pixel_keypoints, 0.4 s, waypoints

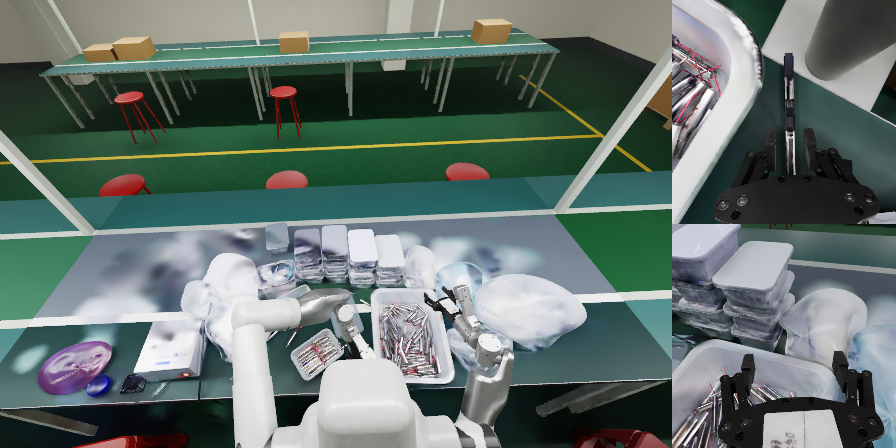R 365 254 1038, -29 -46 84, 95 -24 20, 70. L 96 519 1040, 32 91 27, -85 40 -34, 25. Camera 1161, -3 -69 -72

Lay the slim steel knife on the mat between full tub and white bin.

L516676505522718506530711503
